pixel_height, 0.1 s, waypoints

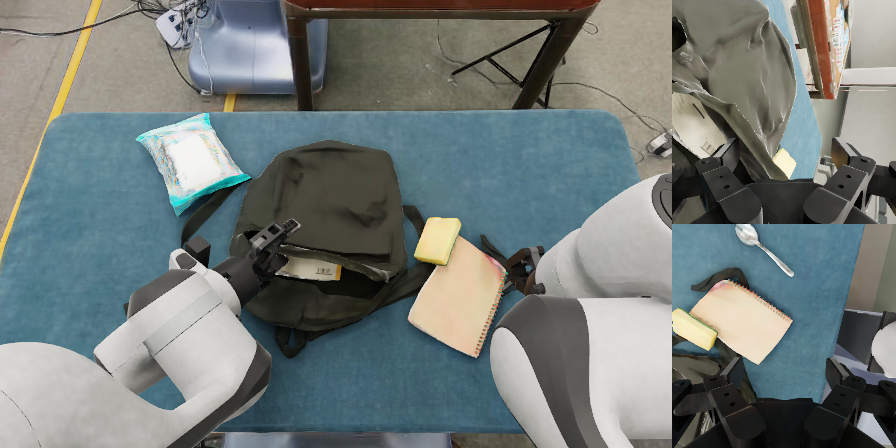R 246 580 106, 1 100 -3, 15 -3 -99, 78. L -91 682 254, 56 47 69, 30 -88 36, 85. Camera 851, -1 92 39, 100 1 0

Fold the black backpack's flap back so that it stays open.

R530320248501484500494 L293218178500500500500
